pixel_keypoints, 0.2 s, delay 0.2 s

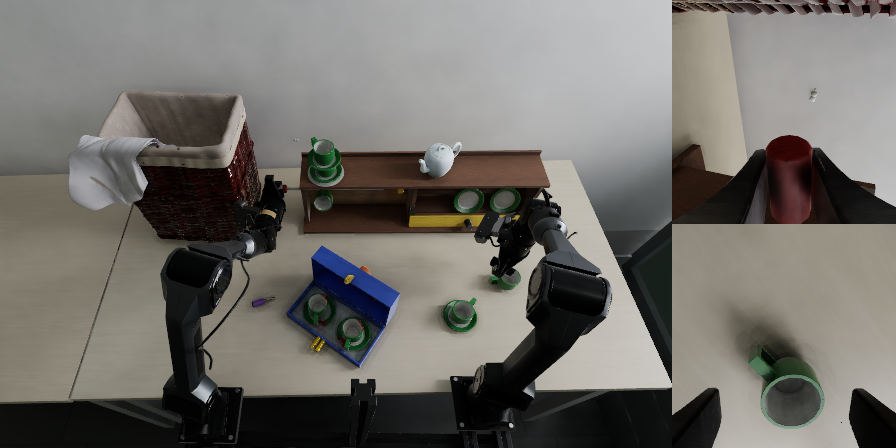R 416 91 998, 4 51 86, 61 -69 38, 71. L -157 -94 1085, 6 -62 78, -2 -78 -62, 23. Camera 998, -3 -55 -83

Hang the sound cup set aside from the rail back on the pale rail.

R691523509669585497684541505 L430489501437441503438456497
